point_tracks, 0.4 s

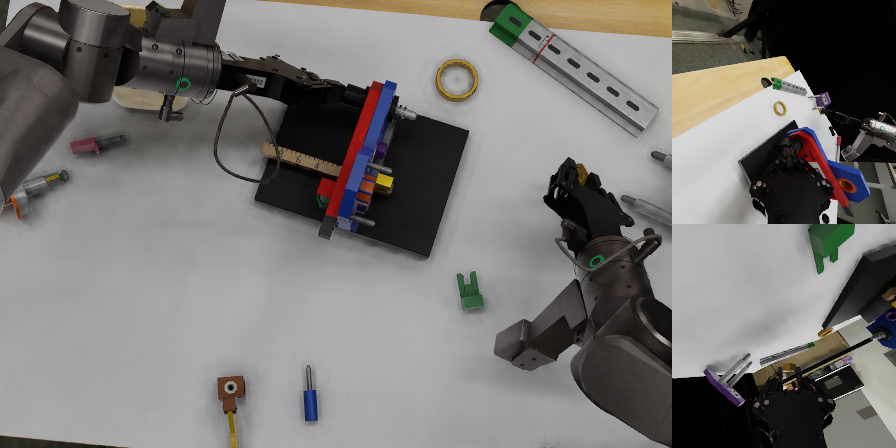R 245 -47 1047, 3 -59 81, -84 -45 -30, 23. L 0 -135 1058, 87 9 49, 42 42 -81, 0. Camera 1087, 0 -20 -98
0: (600.3, 250.5, 0.950)
1: (596.1, 187.2, 1.053)
2: (563.1, 167.4, 1.041)
10: (227.8, 72.2, 0.999)
11: (340.3, 94.2, 1.050)
12: (332.1, 88.1, 1.066)

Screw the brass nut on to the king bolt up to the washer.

0: (591.1, 248.9, 0.956)
1: (557.0, 169.8, 1.047)
2: (545.3, 160.5, 1.036)
10: (227.7, 72.2, 0.999)
11: (340.2, 94.4, 1.050)
12: (332.0, 88.2, 1.066)
